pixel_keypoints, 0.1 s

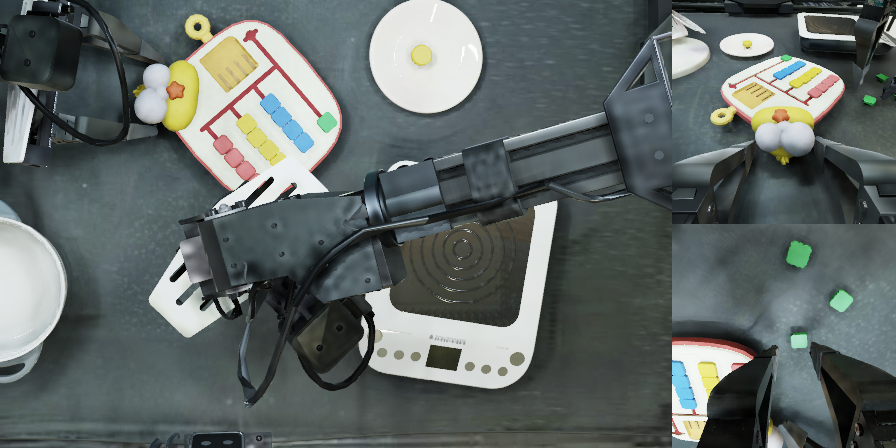R -87 7 851, -10 -1 99, -71 70 -6, 23. L -158 -109 853, 82 14 55, -13 99 -6, 50. Camera 884, 11 0 -99

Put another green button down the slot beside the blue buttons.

R394527506412492505372552504 L169257500309335501314276499
